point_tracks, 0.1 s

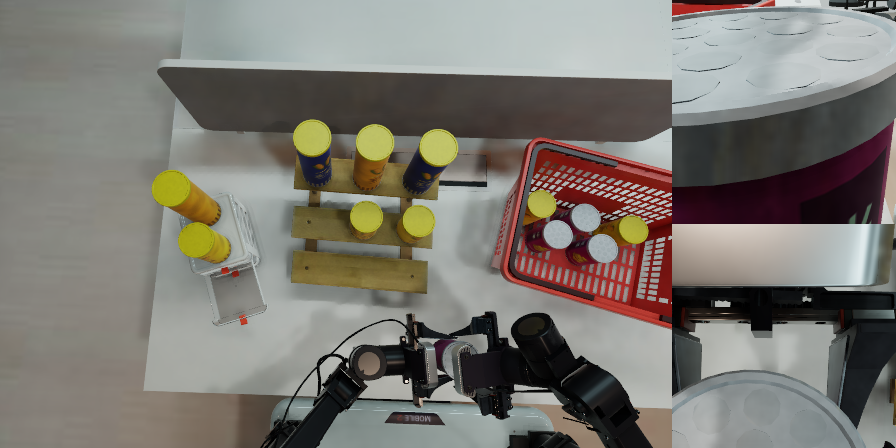R 225 249 751, -60 18 78, -4 -98 19, 87. L 227 260 804, 100 -3 6, 4 98 -21, 66. Camera 1079, -1 -19 -98
0: (521.7, 366.2, 0.658)
1: (462.0, 391.2, 0.741)
2: (456.3, 329.9, 0.762)
10: (391.5, 360.1, 0.797)
11: (454.5, 380.2, 0.795)
12: (449.9, 334.0, 0.813)

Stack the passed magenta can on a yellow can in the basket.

0: (520.9, 366.2, 0.659)
1: (461.3, 391.7, 0.741)
2: (455.5, 330.3, 0.763)
10: (391.6, 360.3, 0.794)
11: (453.9, 369.4, 0.796)
12: (451.5, 345.1, 0.805)
